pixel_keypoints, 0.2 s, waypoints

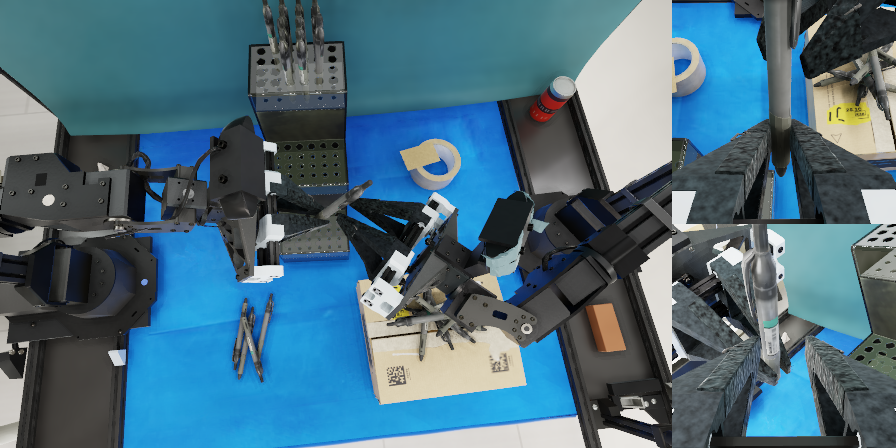R 21 -12 416, -81 -57 14, 54 -63 56, 25. L -20 -8 444, 86 7 51, 9 95 -28, 8. Camera 779, 0 -29 -96

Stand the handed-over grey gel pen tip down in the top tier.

R601574497500501491522461498 L383473490485496491484473486
